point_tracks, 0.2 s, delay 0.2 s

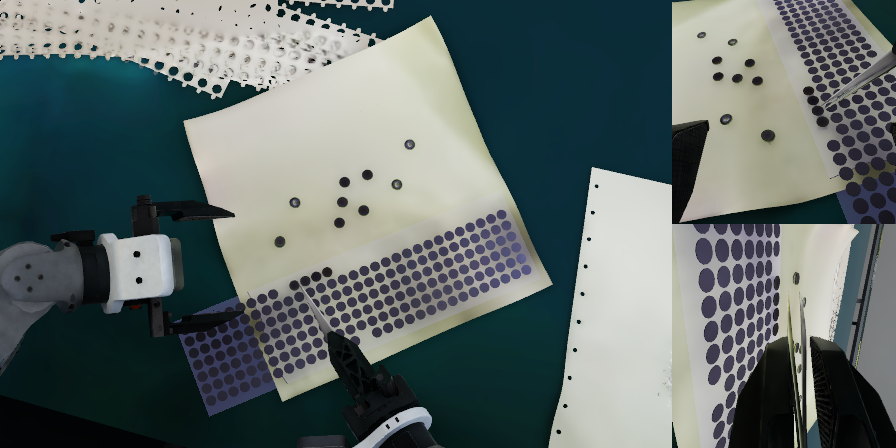R 1 111 805, -50 -70 51, -17 -50 -85, 8. L -96 37 777, 88 -5 48, 10 99 -7, 81. Camera 858, 1 -19 -98
0: (408.9, 453.5, 0.744)
1: (339.9, 350.6, 0.817)
2: (334.7, 339.0, 0.794)
10: (90.9, 276.3, 0.720)
11: (233.1, 322.9, 0.773)
12: (222.9, 208.8, 0.781)

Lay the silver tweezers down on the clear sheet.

0: (410.5, 460.1, 0.747)
1: (342.1, 357.3, 0.821)
2: (336.7, 346.3, 0.798)
10: (91.0, 275.9, 0.720)
11: (233.1, 323.2, 0.773)
12: (222.9, 208.1, 0.781)
